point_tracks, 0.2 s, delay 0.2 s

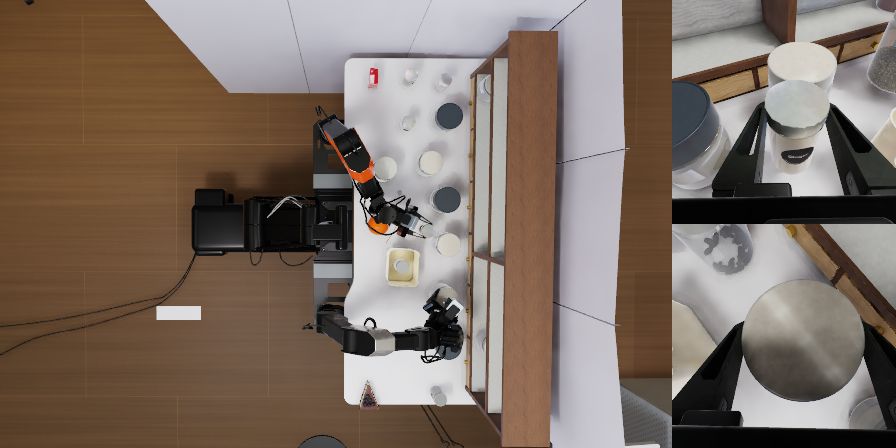R 361 242 1873, 44 -56 70, 76 64 3, 77. L 294 20 1871, 88 40 24, -42 91 3, 43. Camera 2001, 1 3 -100
0: (435.7, 324.0, 1.788)
1: (436.1, 289.2, 1.871)
2: (458.7, 308.3, 1.874)
10: (394.9, 215.3, 1.842)
11: (422.7, 239.1, 1.872)
12: (430.9, 221.4, 1.870)

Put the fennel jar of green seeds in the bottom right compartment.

0: (435.5, 324.2, 1.785)
1: (437.9, 290.7, 1.868)
2: (457.5, 307.3, 1.870)
10: (395.3, 215.4, 1.840)
11: (424.2, 237.1, 1.868)
12: (430.5, 223.5, 1.867)
